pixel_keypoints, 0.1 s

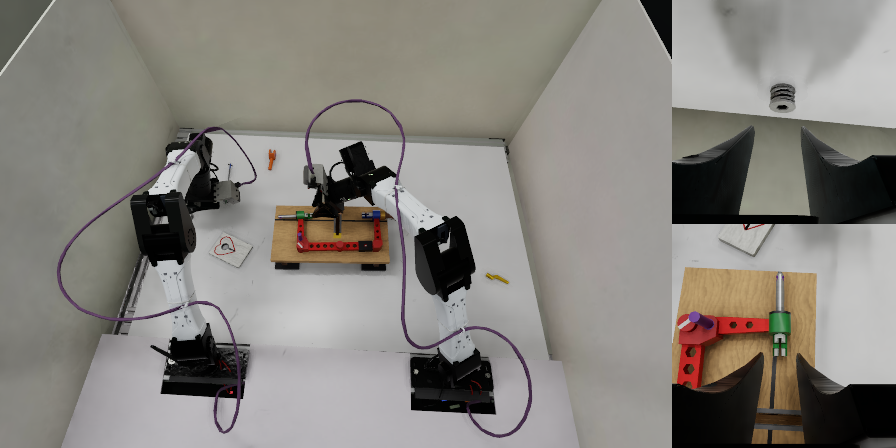R -59 -40 993, -86 27 44, -4 -88 47, 30. L -436 -54 1078, -26 48 84, 17 88 -45, 43. Camera 984, 0 -47 -88

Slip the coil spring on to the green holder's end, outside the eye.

R517459503479489504479469501 L351438500354489497355458501
